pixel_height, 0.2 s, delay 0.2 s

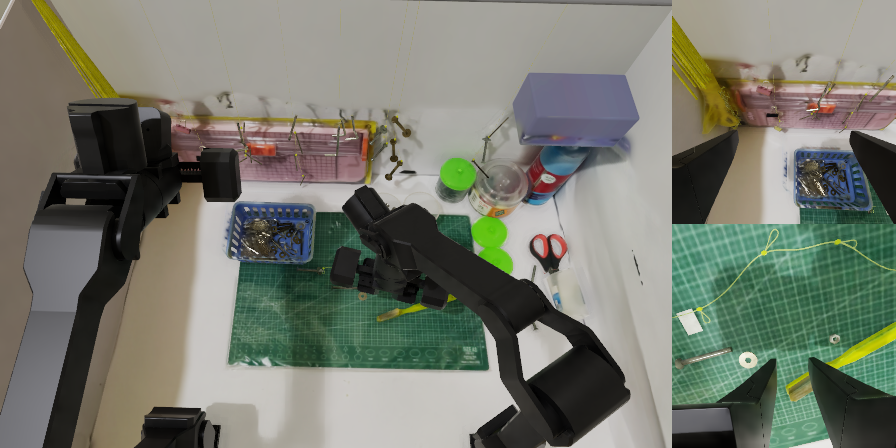R 88 750 226, 1 100 -1, 97 -1 -25, 23. L -209 500 334, 0 64 77, 100 0 -1, 86. Camera 790, 0 90 43, 100 0 0

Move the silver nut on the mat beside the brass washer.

R408294034499501500501 L180159291
